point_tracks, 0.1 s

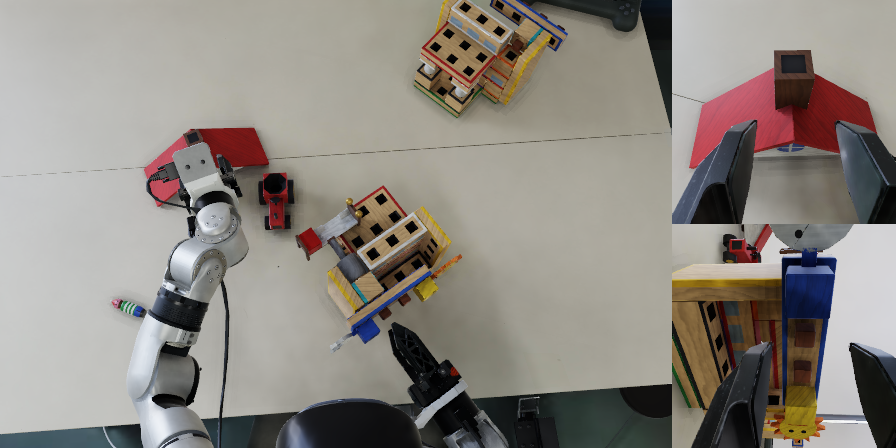R 78 142 815, -58 -77 27, 0 -33 -94, 44. L -194 -86 927, -29 -61 74, 94 -34 9, 44. Camera 950, 0 -31 -95
0: (455.2, 413.4, 0.783)
1: (394.5, 338.3, 0.846)
2: (399.0, 329.9, 0.785)
10: (216.2, 213.9, 0.838)
11: (224.6, 158.0, 0.930)
12: (182.6, 172.6, 0.924)

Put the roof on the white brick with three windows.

0: (455.1, 413.4, 0.783)
1: (394.4, 338.3, 0.846)
2: (398.9, 329.9, 0.785)
10: (218.2, 206.9, 0.835)
11: (223.0, 151.3, 0.927)
12: (181.3, 166.6, 0.919)
